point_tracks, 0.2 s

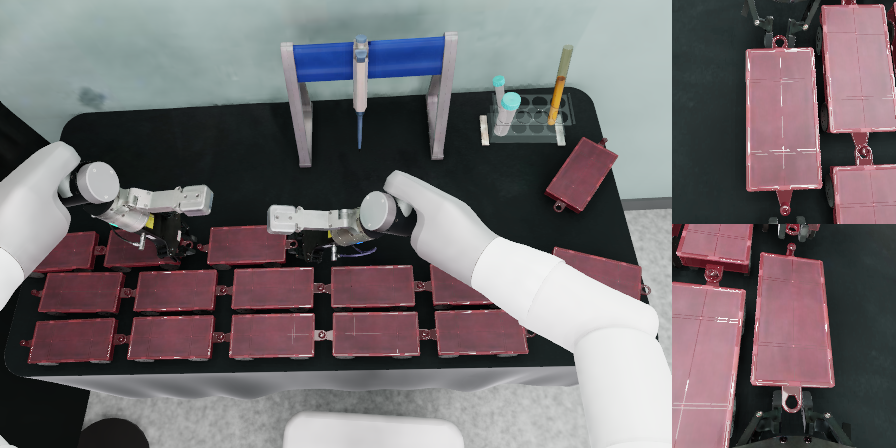R -77 38 916, -65 20 73, -2 -97 25, 18. L -283 39 911, 37 37 85, 0 92 -40, 18. Camera 886, -7 -40 -92
0: (336.4, 231.7, 0.828)
1: (295.9, 253.5, 0.911)
2: (295.9, 234.1, 0.921)
10: (143.0, 220.8, 0.809)
11: (186.8, 253.6, 0.904)
12: (189.2, 235.0, 0.919)

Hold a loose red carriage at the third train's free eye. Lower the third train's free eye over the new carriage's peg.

0: (336.4, 231.7, 0.828)
1: (295.9, 248.9, 0.914)
2: (295.9, 238.7, 0.919)
10: (146.2, 220.0, 0.805)
11: (191.1, 248.2, 0.903)
12: (192.3, 238.3, 0.911)
